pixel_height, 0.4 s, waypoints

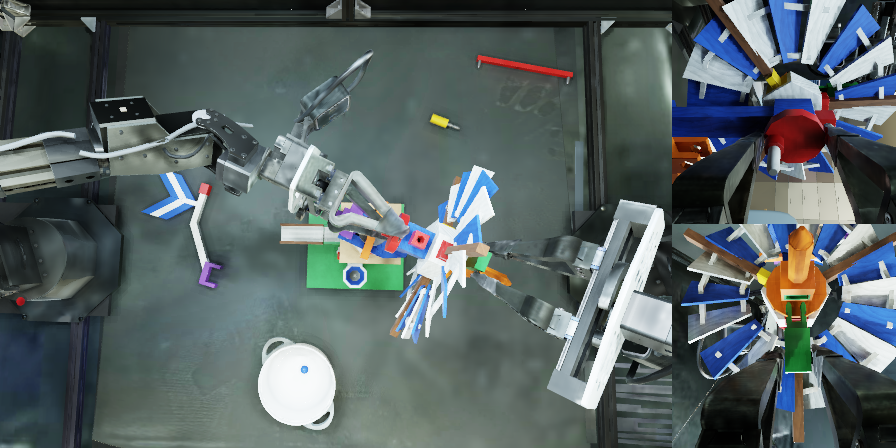R 128 367 -2, -68 67 31, -42 0 -91, 17. L 51 424 31, 91 5 -41, 5 -100 0, 42. Camera 694, -2 100 9, 100 2 0

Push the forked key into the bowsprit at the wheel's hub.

R486264322500500501483 L393232270500500500458
